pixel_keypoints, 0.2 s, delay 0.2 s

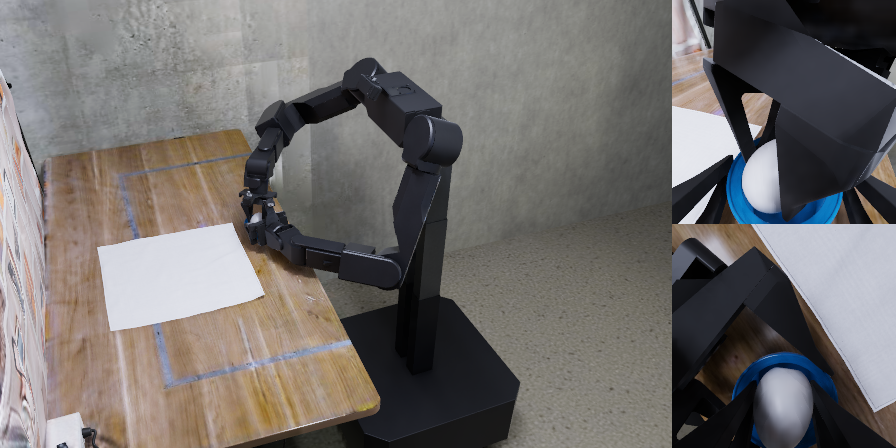R -239 -8 2113, -7 96 29, -97 -13 19, 41. L -236 -6 2123, -58 -31 75, 81 -33 49, 81. Base. Camera 1243, 0 -83 -56

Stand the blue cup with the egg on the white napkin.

R423440501429498502414495501 L443516500436490499410504501
